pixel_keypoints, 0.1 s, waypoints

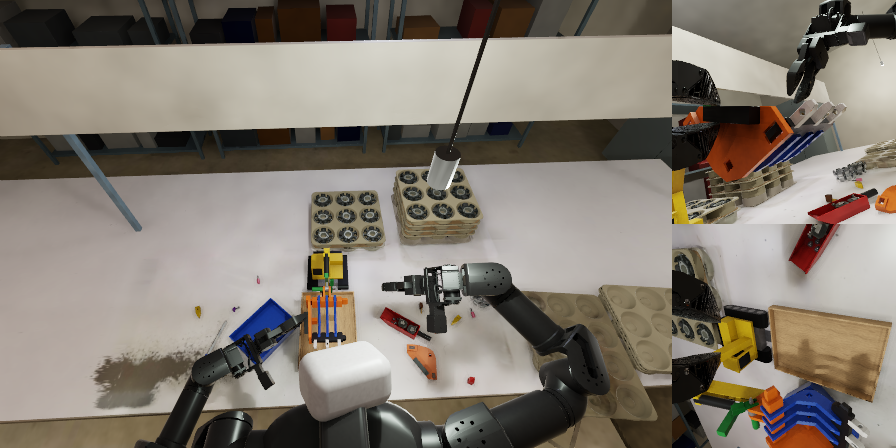R 168 207 1053, -51 22 83, -86 -12 -50, 30. L -104 301 1060, 86 -47 20, -1 36 93, 16. Camera 1258, 0 -64 -77

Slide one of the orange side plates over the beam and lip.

R578592500559595502545595497 L437667499470638492470638506
